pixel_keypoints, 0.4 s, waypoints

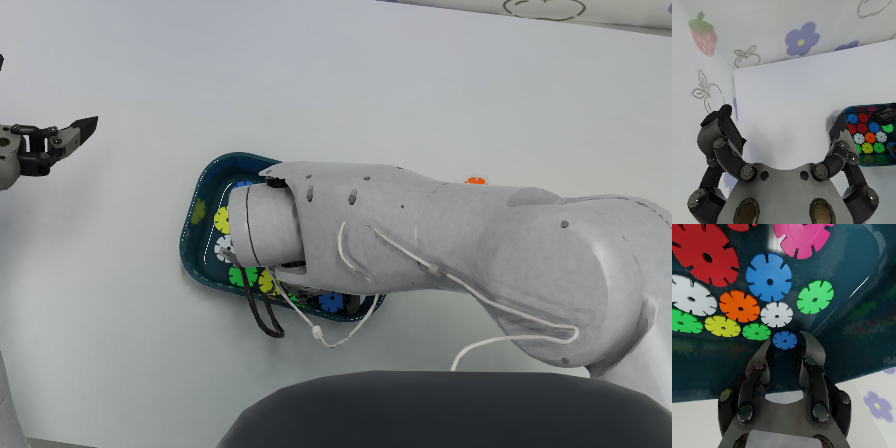R -6 84 1001, 15 35 93, 98 -15 -10, 30. L -304 -126 842, 25 -65 71, 95 31 -4, 121. Camera 1020, 0 -19 -98

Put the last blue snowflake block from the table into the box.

R479559501470610501521599500
